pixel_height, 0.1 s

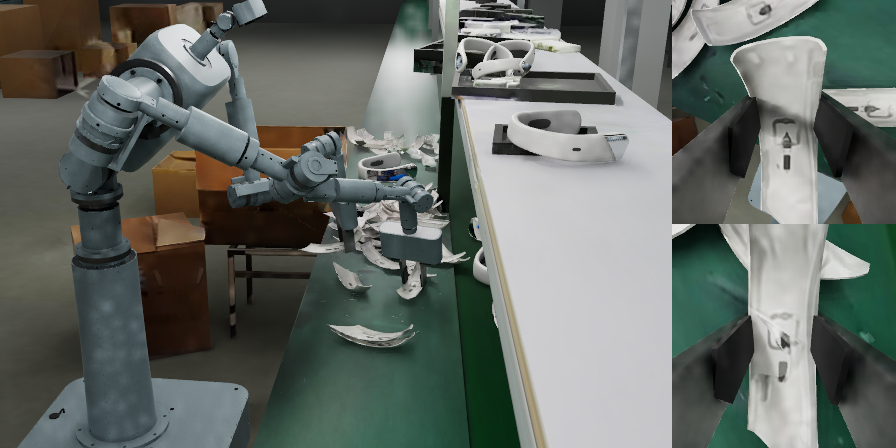R 205 844 1875, 13 94 31, 92 0 -39, 42. L 30 772 1966, 12 97 23, 27 19 -94, 42. Camera 865, 0 34 94, 100 0 0

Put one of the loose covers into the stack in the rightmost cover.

R414275043500505500490 L347243093500500500489
